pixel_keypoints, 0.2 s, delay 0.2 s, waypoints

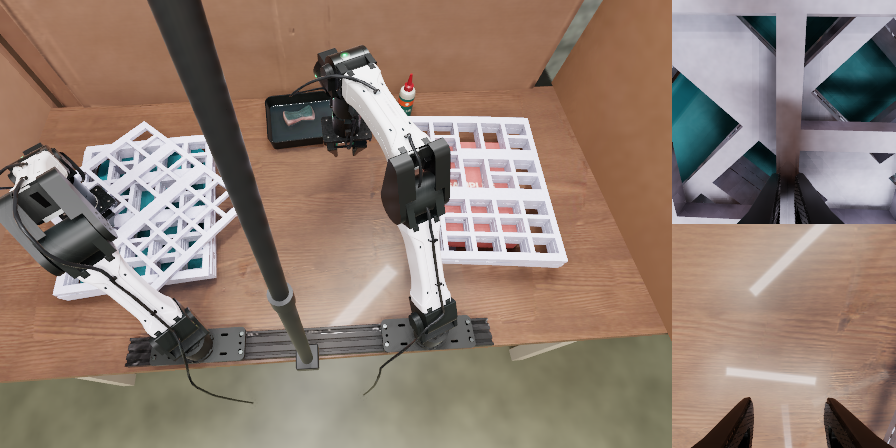R 21 -168 868, 1 41 91, 100 -8 3, 38. L -551 2 903, -4 43 90, 62 -69 36, 8. Camera 873, -1 -47 -88

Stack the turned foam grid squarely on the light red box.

R509341500495394500522391500 L262443473292479475286487479
